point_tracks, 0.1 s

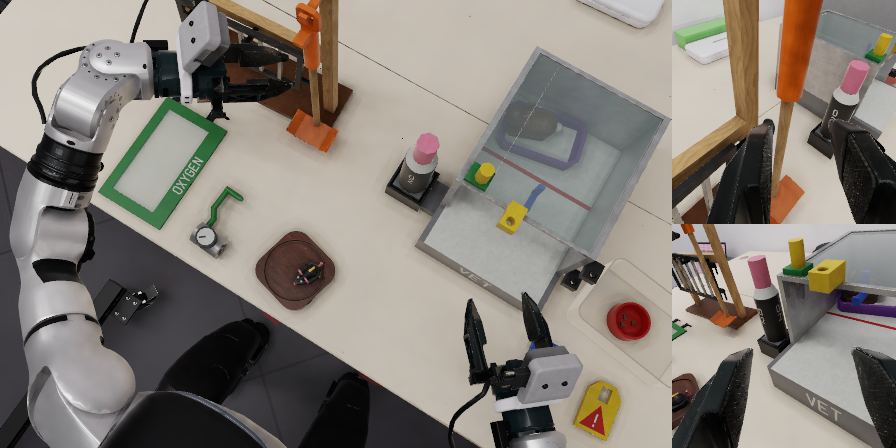R 179 90 683, -14 -92 36, 98 -8 19, 60. L -63 -169 694, 96 -8 27, 18 93 -34, 32. Camera 849, 0 -24 -97
0: (527.6, 419.6, 0.639)
1: (465.4, 310.1, 0.675)
2: (533.0, 302.5, 0.690)
10: (168.2, 74.1, 0.662)
11: (282.9, 92.2, 0.685)
12: (276.0, 52.5, 0.703)

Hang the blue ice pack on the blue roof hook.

0: (545.4, 427.5, 0.616)
1: (484.4, 314.6, 0.672)
2: (553.2, 315.7, 0.686)
10: (165.5, 73.2, 0.660)
11: (280.8, 91.0, 0.682)
12: (273.9, 50.5, 0.700)
